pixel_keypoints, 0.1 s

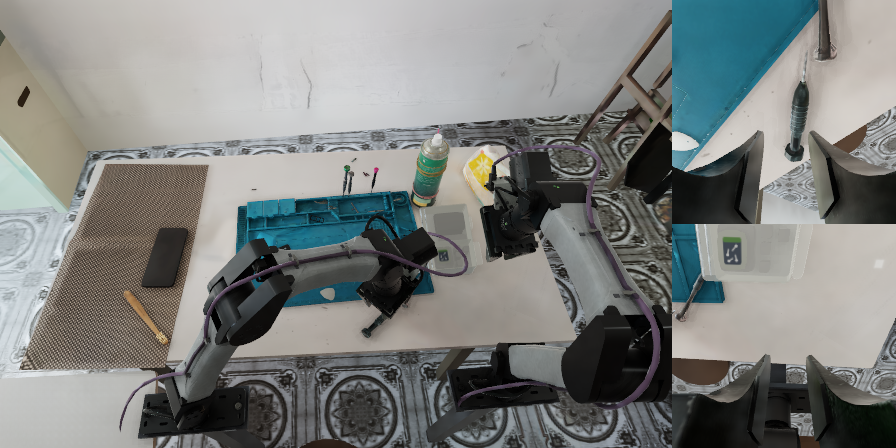R 333 62 853, -3 26 96, 99 -10 5, 33. L 95 184 913, 16 42 89, 73 56 -40, 40. Camera 906, -1 -56 -83

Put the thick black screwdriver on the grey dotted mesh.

R687526500647547500673543500 L540603493553639494535614492
